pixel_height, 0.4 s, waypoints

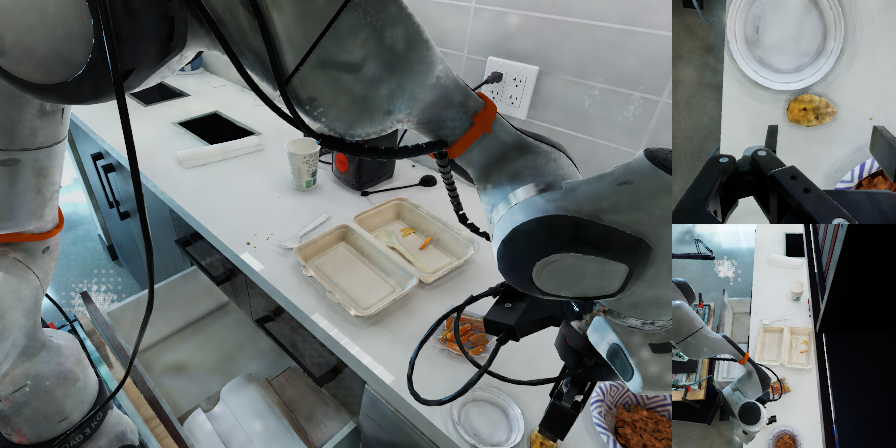R 278 507 305, 0 100 1, 65 -1 76, 70. Camera 576, 0 58 81, 100 0 0

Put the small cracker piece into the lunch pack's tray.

R546438013499500500500
